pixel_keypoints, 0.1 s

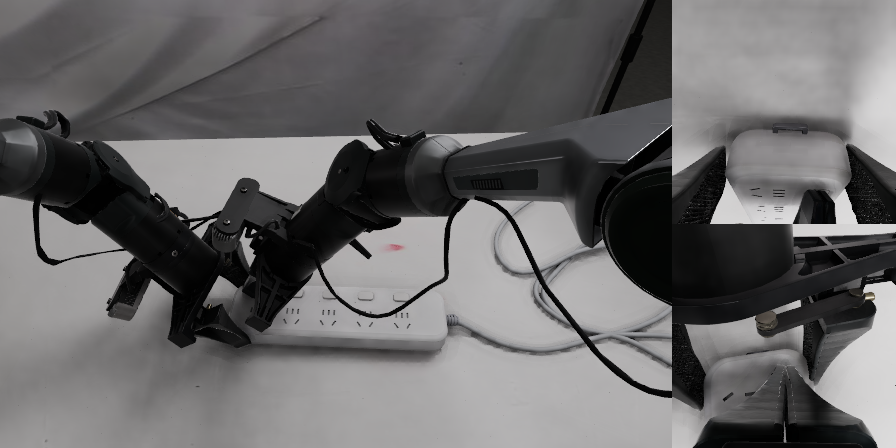R -97 75 546, -57 49 66, 23 -68 70, 0. L -112 101 547, 54 64 55, 3 -67 74, 73. Camera 465, -2 -73 -68

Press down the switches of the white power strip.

R475513487420600488426581489 L333534500410601474403653529
